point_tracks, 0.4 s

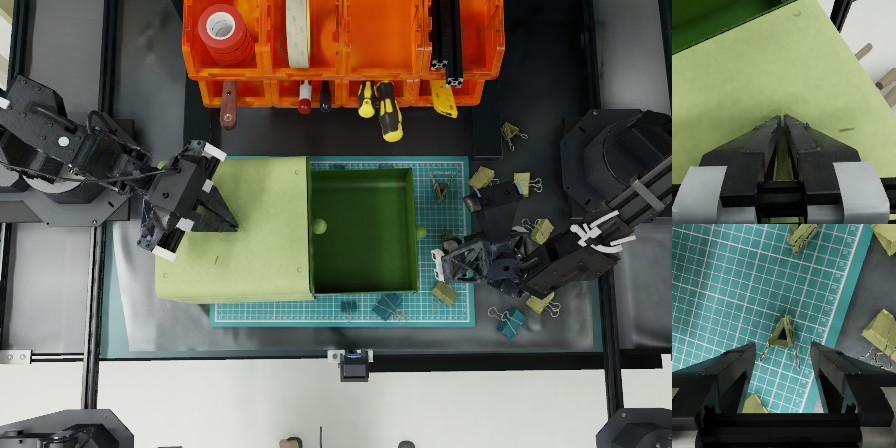R 202 32 964, -28 -20 94, 94 -25 23, 39. L -141 2 783, 68 42 61, -40 90 -17, 0. Camera 1008, 0 -18 -98
0: (497.9, 262.5, 0.851)
1: (442.5, 247.7, 0.957)
2: (474.6, 238.6, 0.970)
10: (152.7, 184.3, 0.710)
11: (227.2, 231.9, 0.782)
12: (233.6, 218.5, 0.785)

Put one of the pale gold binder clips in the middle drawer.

0: (488.0, 260.0, 0.866)
1: (444.9, 242.5, 0.977)
2: (457.4, 239.4, 0.982)
10: (153.7, 184.8, 0.717)
11: (225.9, 231.6, 0.791)
12: (232.3, 218.3, 0.795)
